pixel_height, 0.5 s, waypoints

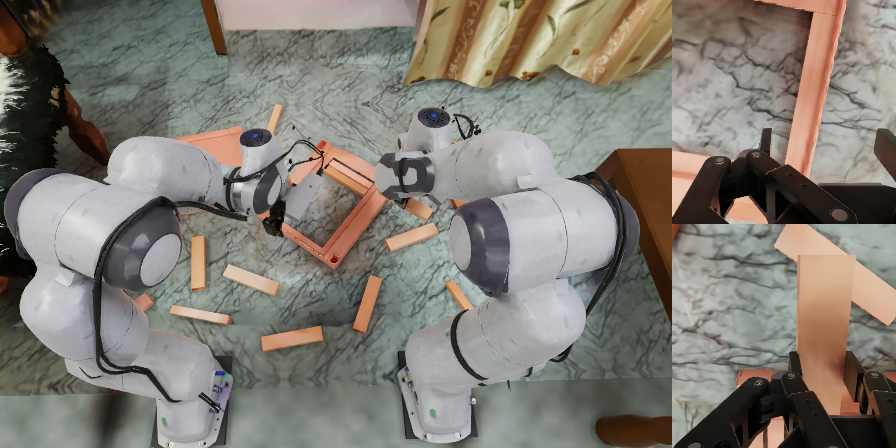R 213 996 588, 1 100 1, -57 1 -82, 36. L -118 1026 527, 12 99 -8, -44 -2 -90, 80. Camera 1114, 1 89 46, 100 -2 0

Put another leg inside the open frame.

R381190105498502501465 L271240095502500498501
